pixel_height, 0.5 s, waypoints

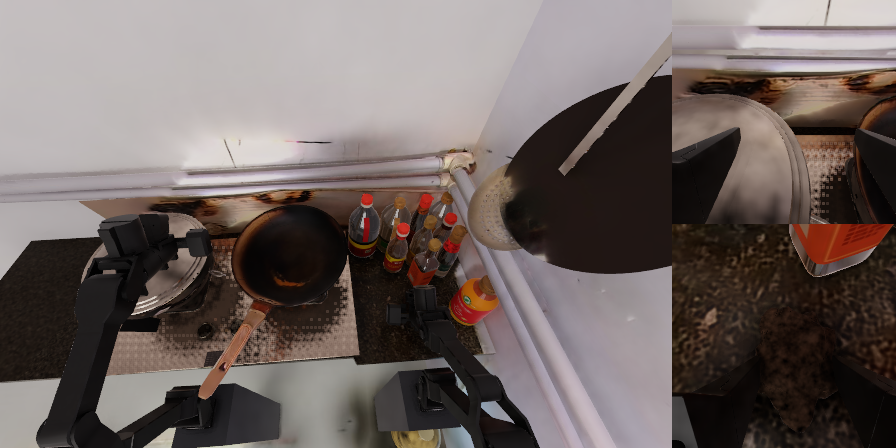R 240 870 316, 4 84 54, 100 0 -6, 49. L -394 528 393, -5 49 87, 100 0 6, 86. Camera 885, -1 79 62, 100 2 0

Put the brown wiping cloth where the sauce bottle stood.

R409308037500499501494 L183232357
